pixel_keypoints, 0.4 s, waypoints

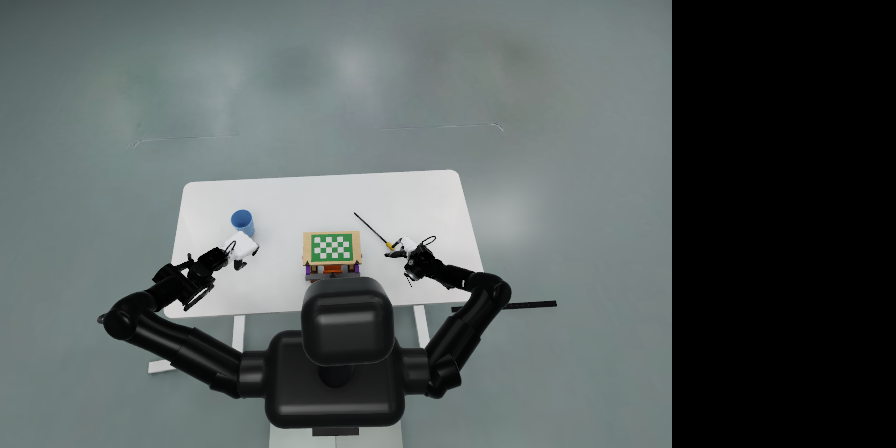R 198 100 1355, -75 -3 66, 58 -50 65, 45, tips -45 117 186, -45 180 203, -49 123 148, -68 130 138, -88 137 128. L -291 118 1230, 14 55 82, 57 -73 38, 31, tips 36 110 189, 39 177 200, 43 125 148, 65 130 140, 85 134 133. Camera 1309, 0 -47 -88

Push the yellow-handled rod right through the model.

R582539511552543524559529513t500502499i499495500 L398525498416545497408559500t500500500i500501500
